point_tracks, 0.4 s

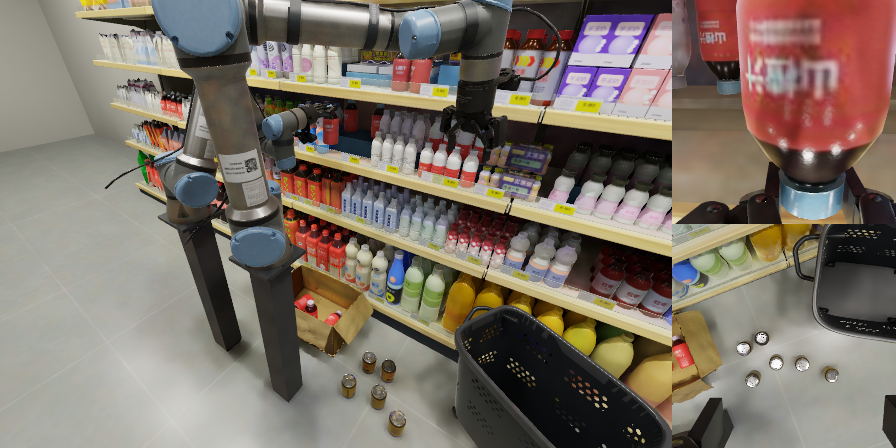R 312 -161 710, 14 78 61, 56 44 -70, 88. L -18 -465 1191, 65 -46 60, -76 -36 55, 33. Camera 1298, 0 -84 -54
0: (474.4, 104.5, 0.637)
1: (448.5, 150.1, 0.747)
2: (488.0, 163.0, 0.672)
10: (310.2, 114.5, 1.119)
11: (326.4, 106.3, 1.206)
12: (336.5, 108.2, 1.177)

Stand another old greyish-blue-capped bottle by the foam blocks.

0: (474.3, 104.6, 0.637)
1: (448.4, 150.2, 0.747)
2: (487.9, 163.1, 0.672)
10: (311.0, 92.4, 1.027)
11: (332.5, 85.8, 1.103)
12: (336.5, 86.4, 1.092)
